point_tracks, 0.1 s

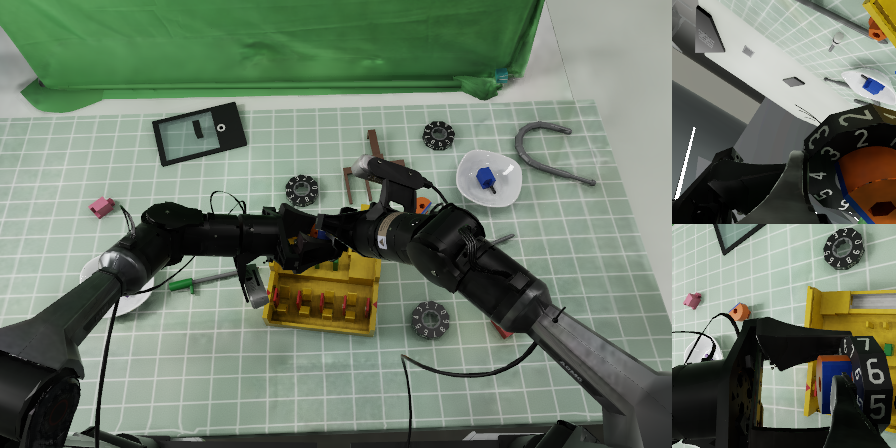R 11 8 684, -45 -5 89, 87 21 45, 31. L -16 22 717, 92 5 39, -32 -48 82, 64. Camera 860, 0 -44 -90
0: (391.2, 235.6, 0.578)
1: (327.7, 225.9, 0.673)
2: (358.9, 233.4, 0.696)
10: (243.3, 235.4, 0.670)
11: (316.6, 225.3, 0.751)
12: (333.9, 254.3, 0.682)

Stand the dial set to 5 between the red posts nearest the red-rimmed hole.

0: (389.3, 236.1, 0.587)
1: (327.9, 227.1, 0.684)
2: (358.3, 234.3, 0.706)
10: (243.3, 235.4, 0.670)
11: (320.5, 231.8, 0.734)
12: (329.4, 246.8, 0.699)
